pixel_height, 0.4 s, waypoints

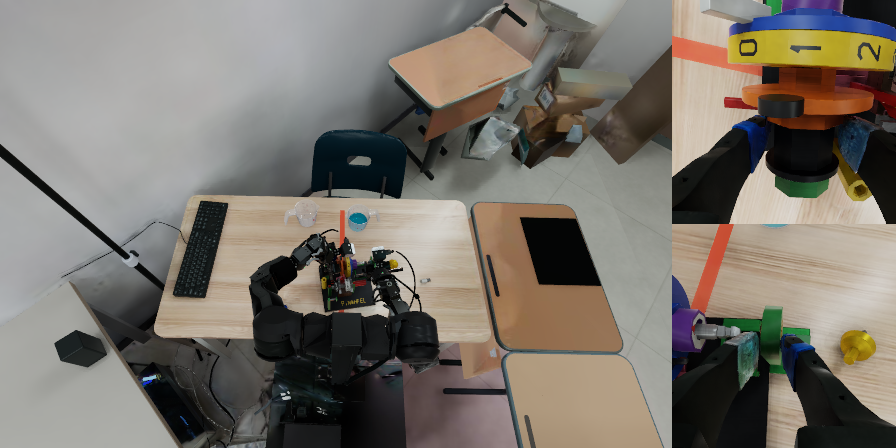R 155 1157 510, -12 65 75, 99 -1 17, 14. L 20 1177 503, 33 94 5, 18 -1 -98, 44. Camera 1268, 2 87 50, 100 -2 0

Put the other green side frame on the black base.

R372262108500500500486 L336266092500500500456
